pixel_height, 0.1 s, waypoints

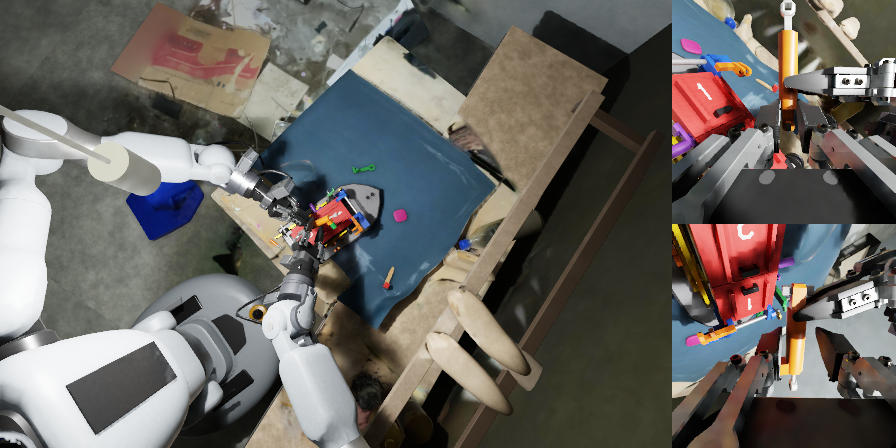R -49 920 122, 17 57 80, -65 -54 53, 33. L -65 933 123, 82 23 -52, -27 -64 -72, 17. Camera 1087, 0 99 13, 100 0 0

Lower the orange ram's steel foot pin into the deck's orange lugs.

R319224170493487509501 L311225153501500500483
